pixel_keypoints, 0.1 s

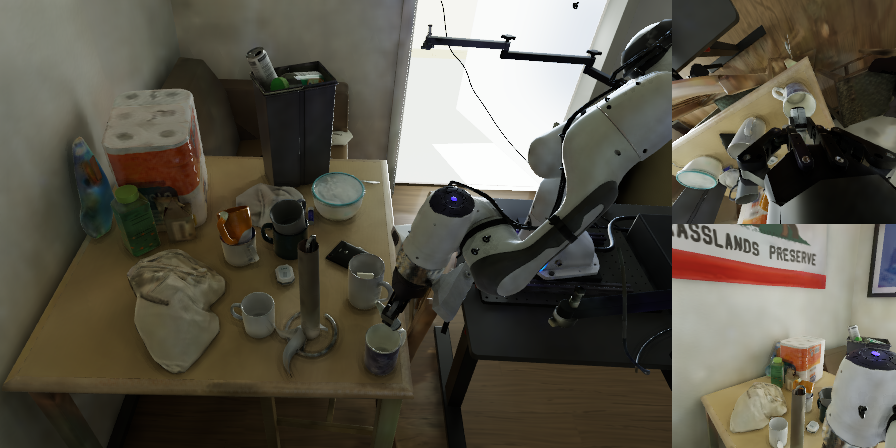R 116 192 1056, -21 67 72, -53 54 -66, 26. Camera 1000, 2 -75 -66

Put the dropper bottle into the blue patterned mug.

R571595500554637494549647510
